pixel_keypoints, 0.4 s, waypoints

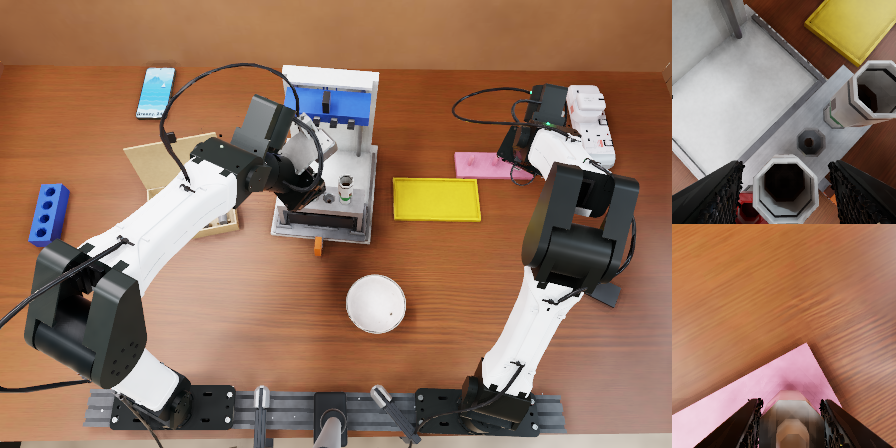R 389 -142 984, 27 -5 96, 86 46 -22, 25. L -43 -76 825, 45 2 89, 63 70 -33, 41. Camera 886, 0 -41 -91

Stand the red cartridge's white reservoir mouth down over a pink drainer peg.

R692390504681396501691402507 L437424500485451501466420499
